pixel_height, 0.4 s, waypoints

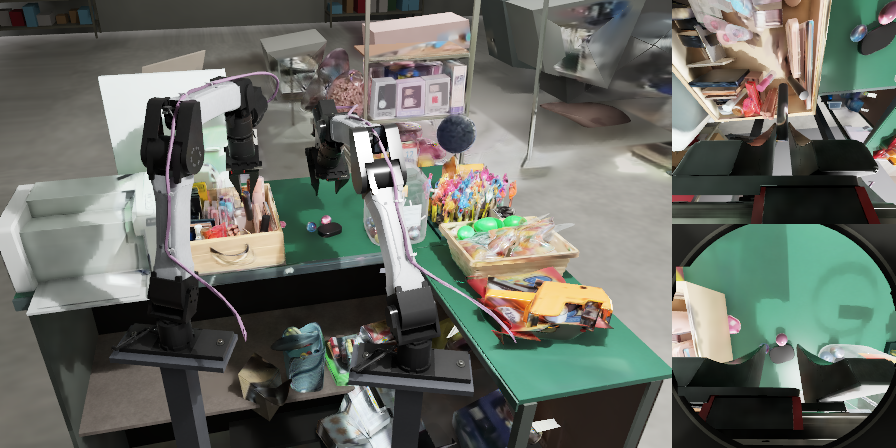R -27 664 1341, -15 80 58, 97 1 23, 50. L -209 598 1173, -1 99 16, 99 -1 13, 18. Camera 771, 0 50 87, 100 0 0

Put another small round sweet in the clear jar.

R325200075495502497501 L252202154483489501482
